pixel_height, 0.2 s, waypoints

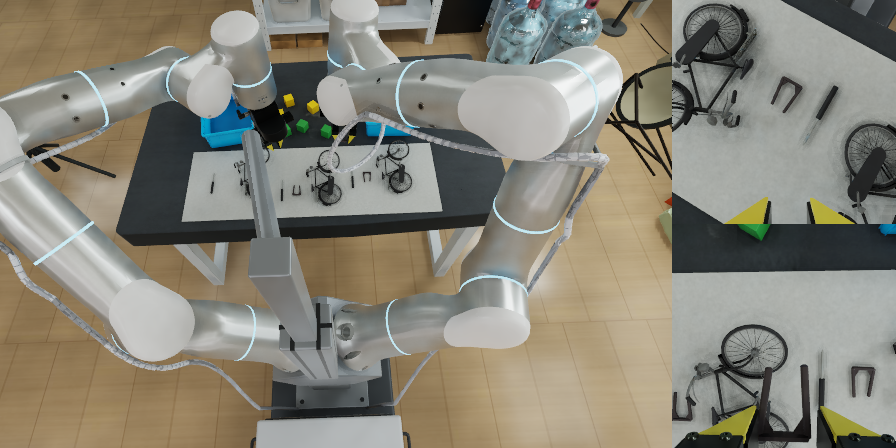R -1 832 699, -12 99 -1, 99 12 2, 26. L -195 843 689, 8 100 -3, -86 5 -51, 14. Camera 1000, -2 89 45, 100 2 0

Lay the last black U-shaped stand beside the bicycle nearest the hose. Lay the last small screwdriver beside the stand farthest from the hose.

R317143161501498497474 L249140168498482498501
